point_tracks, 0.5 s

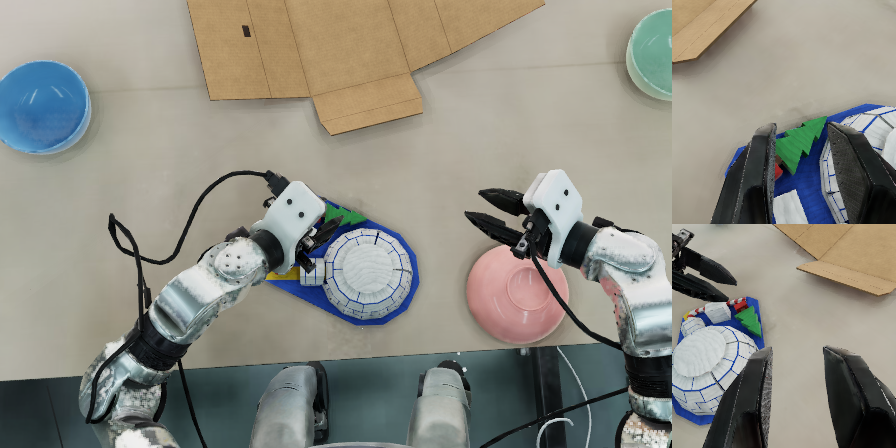R 168 -19 714, -77 -37 51, 58 -74 34, 28. L -8 -16 775, 64 -42 64, 68 70 -22, 29. Camera 826, 0 -22 -98
0: (581.0, 248.2, 0.653)
1: (469.7, 222.7, 0.706)
2: (490.4, 192.7, 0.722)
10: (261.6, 254.6, 0.698)
11: (343.0, 225.2, 0.769)
12: (316.8, 198.4, 0.780)

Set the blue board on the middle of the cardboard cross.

0: (580.9, 248.2, 0.653)
1: (469.5, 222.9, 0.706)
2: (490.4, 192.6, 0.722)
10: (256.6, 286.1, 0.684)
11: (326.2, 240.3, 0.766)
12: (294.3, 220.9, 0.775)
